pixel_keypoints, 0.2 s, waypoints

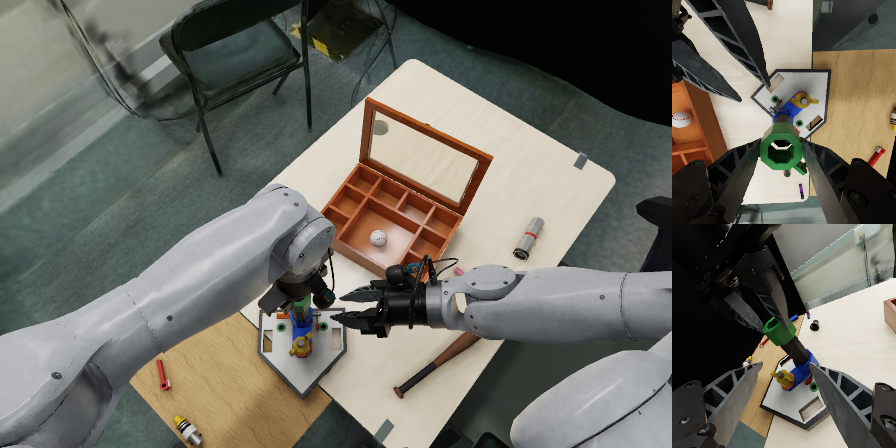R 9 144 802, -93 9 36, 29 -42 86, 53. L -65 121 795, 0 47 88, -68 65 -34, 44. Camera 902, 0 -47 -88

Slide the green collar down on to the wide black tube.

R574621500500641503511608497 L457569505458614514466602495
